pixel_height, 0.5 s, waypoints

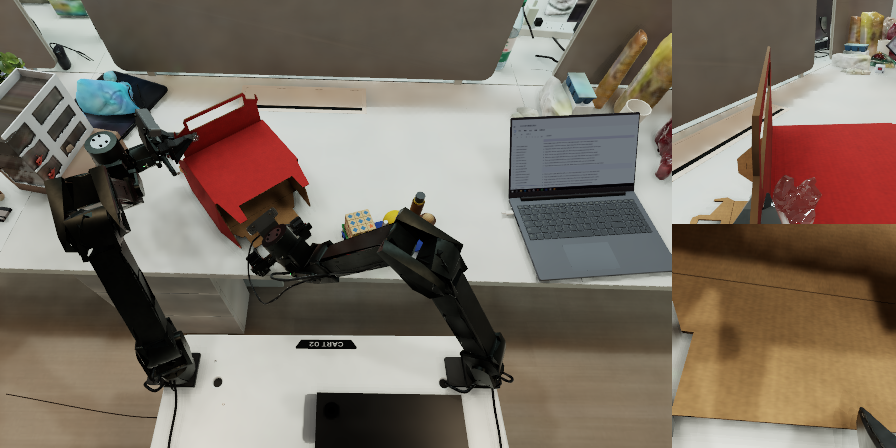R -144 853 483, -46 59 67, 75 -15 64, 90. L -327 689 665, 81 0 59, 58 4 -81, 3. Camera 869, 1 85 53, 100 -2 0

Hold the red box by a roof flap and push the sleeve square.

R274234017500501499500 L190137179500501500497
